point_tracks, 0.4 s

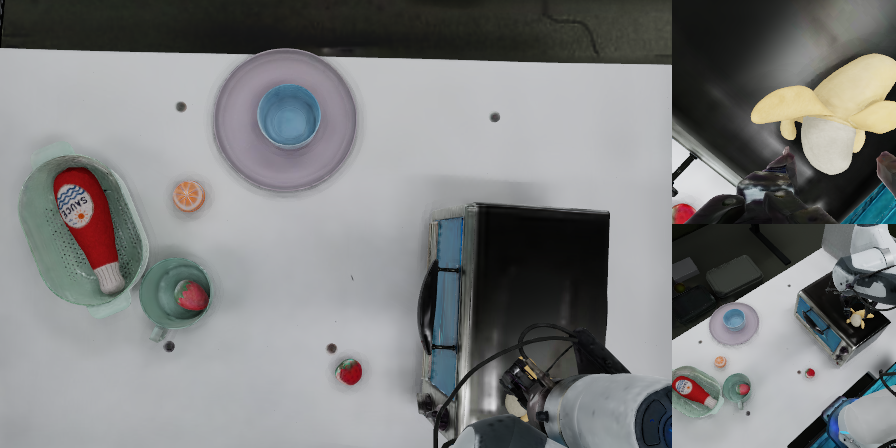R 265 252 786, 6 25 97, 66 72 -23, 53. Camera 1061, 3 -5 -100
0: (551.8, 409.9, 0.670)
1: (506.4, 384.0, 0.794)
2: (544.8, 425.2, 0.777)

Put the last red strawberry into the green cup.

0: (534.4, 411.1, 0.620)
1: (481.0, 380.9, 0.745)
2: (534.8, 429.2, 0.726)
